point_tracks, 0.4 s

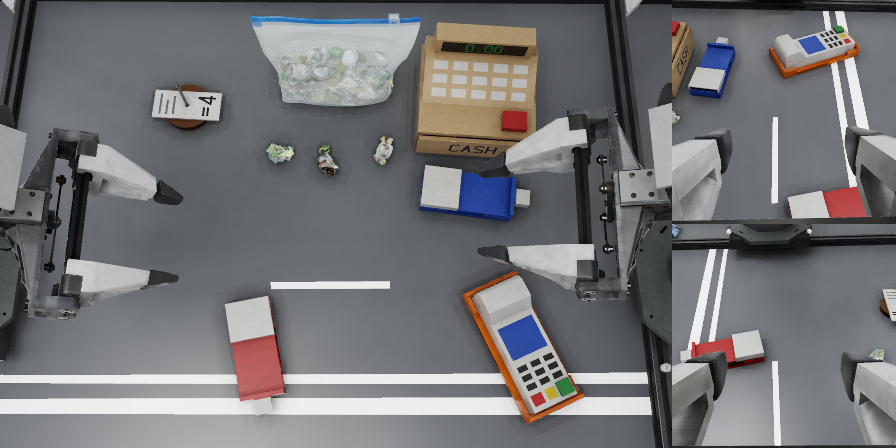R 132 -12 568, -93 6 35, 5 -96 28, 64. L -147 11 581, 91 12 39, 1 95 -32, 65. Camera 826, -1 -28 -96
0: (646.9, 200.4, 0.526)
1: (492.6, 258.5, 0.556)
2: (490.6, 163.8, 0.579)
10: (14.1, 219.2, 0.534)
11: (162.5, 284.5, 0.567)
12: (169.7, 191.2, 0.594)

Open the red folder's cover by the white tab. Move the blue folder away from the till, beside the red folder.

0: (600.4, 184.1, 0.531)
1: (462.2, 248.8, 0.592)
2: (465.3, 159.8, 0.616)
10: (56.3, 219.4, 0.531)
11: (187.5, 291.5, 0.595)
12: (193.4, 201.2, 0.620)
